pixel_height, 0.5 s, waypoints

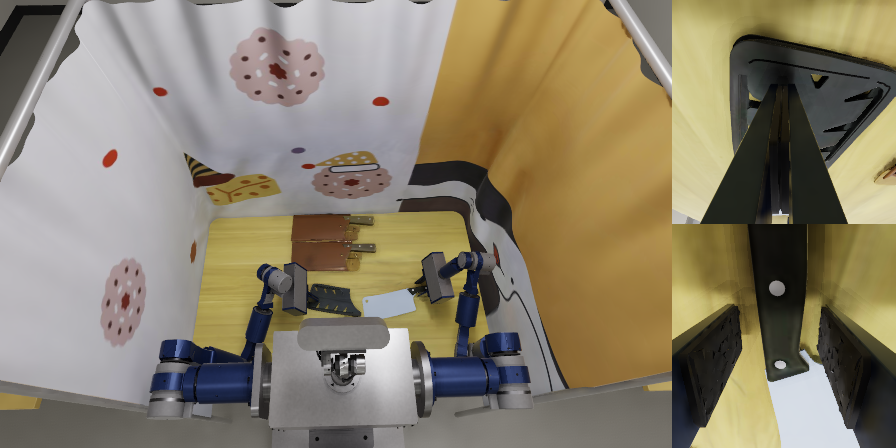R 314 1349 474, -22 97 6, 13 9 -99, 40. L -70 1340 430, 42 91 3, -3 -1 100, 0. Camera 1369, 1 88 48, 100 -1 0

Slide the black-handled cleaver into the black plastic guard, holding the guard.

R421289020500500499460 L314300027500500500500
